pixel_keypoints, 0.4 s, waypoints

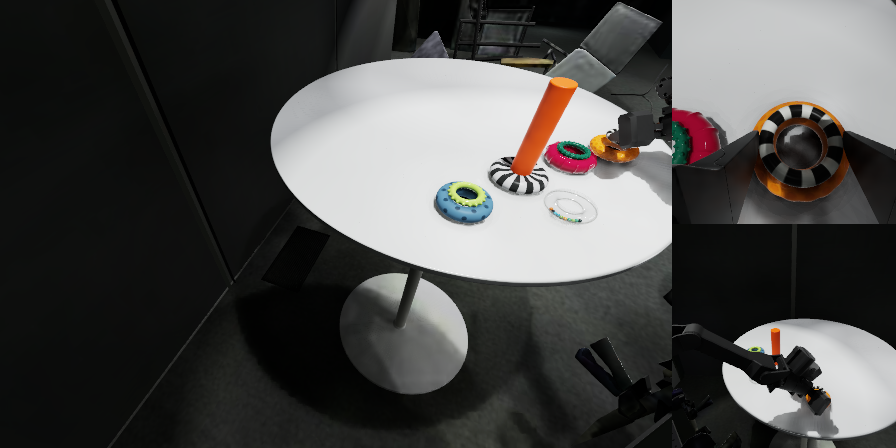R 597 -182 656, -13 -6 99, 98 -14 12, 56. Camera 407, -1 -69 -72

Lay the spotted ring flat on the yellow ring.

R852351523770375520799370518
